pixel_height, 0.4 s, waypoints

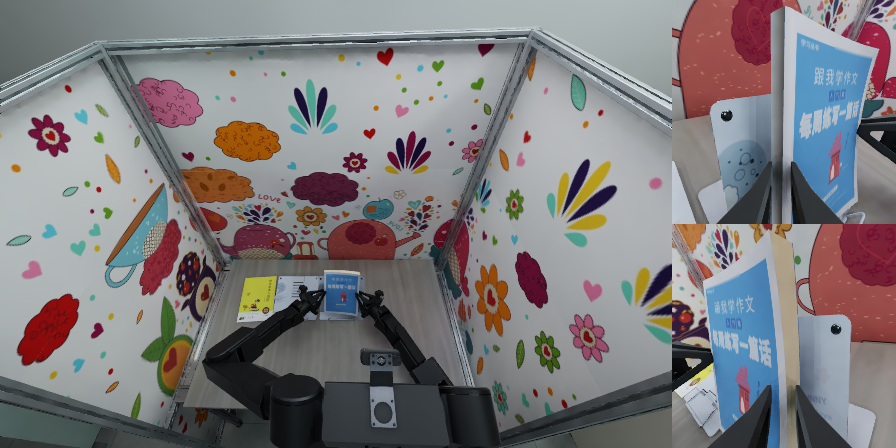R 63 1113 618, -62 2 78, 74 33 58, 18. L -96 1108 628, 72 10 69, 69 -26 -68, 13. Camera 1254, -2 73 68, 100 3 0

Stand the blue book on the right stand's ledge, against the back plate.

R357296127496498501499 L325294132496501499499
